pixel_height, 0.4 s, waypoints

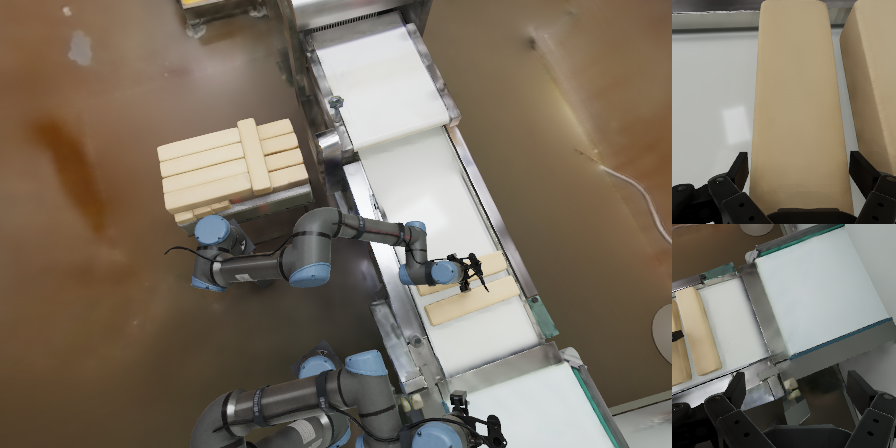R 308 989 -182, 47 88 -4, -4 -2 -100, 88. L 493 1455 260, 49 86 15, 30 0 -95, 87. Camera 1493, 0 95 30, 100 0 0

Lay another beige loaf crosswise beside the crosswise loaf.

R467424504 L463273037500500500490
